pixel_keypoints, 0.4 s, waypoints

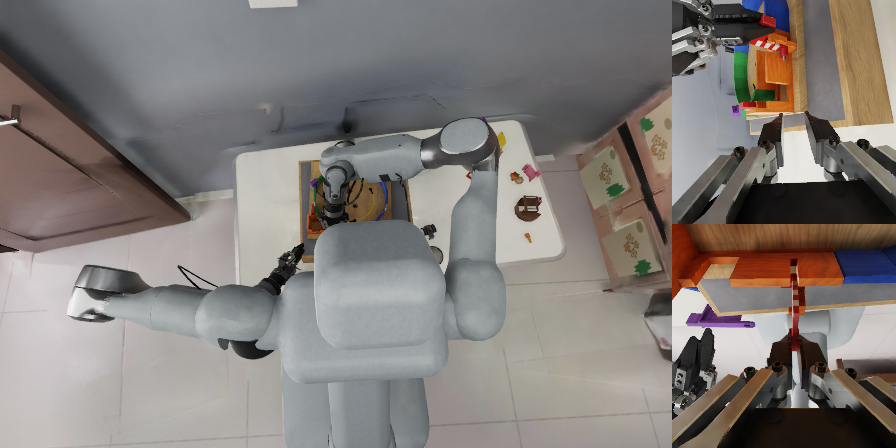R -9 57 1198, -2 75 66, 100 4 -2, 9. L -113 80 1209, 44 -59 68, 2 76 65, 20. Camera 1316, 0 -31 -95

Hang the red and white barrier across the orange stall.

R498478497494521497500521497 L446573500466545503465528497
